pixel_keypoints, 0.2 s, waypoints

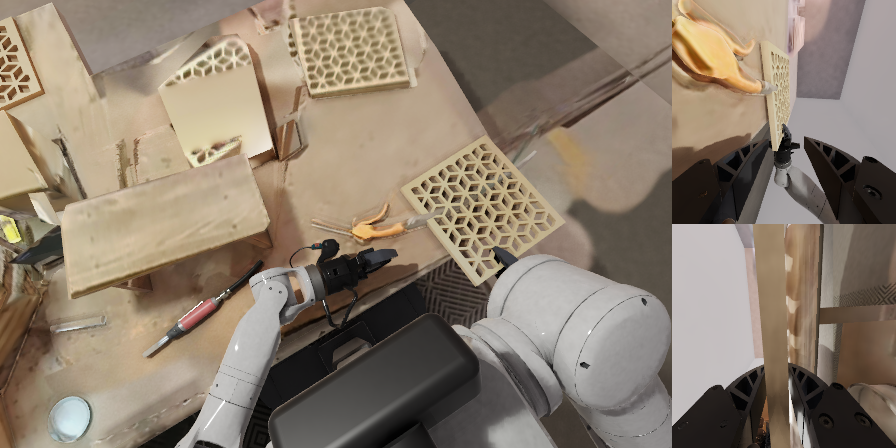R 379 75 845, -53 -80 28, -2 34 94, 17. L 116 73 774, 91 -27 30, 18 -40 -90, 53. Camera 853, 0 -28 -96

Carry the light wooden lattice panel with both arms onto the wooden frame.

R693614460660543468655547450 L513570508568539511557553503
